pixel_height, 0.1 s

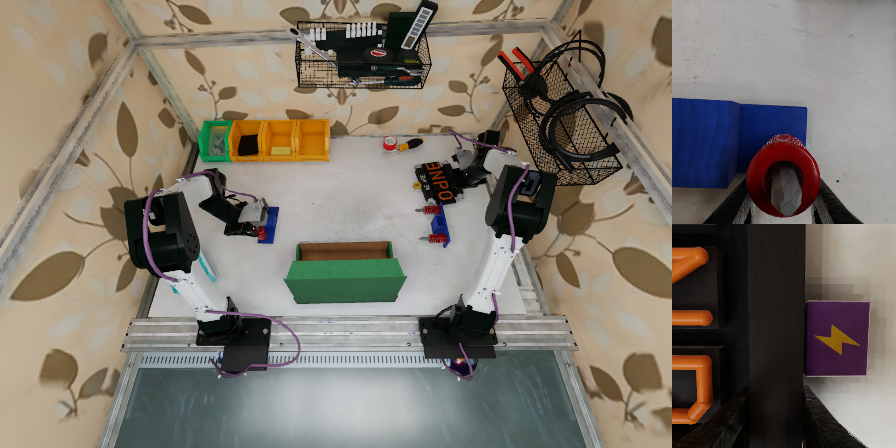R 401 812 603, -6 94 34, 99 0 17, 24. L -286 781 414, 44 90 -5, -1 -4 -100, 28. Camera 840, -3 87 49, 100 4 0

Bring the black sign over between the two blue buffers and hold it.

R457184028500500500476 L257229058506500495472
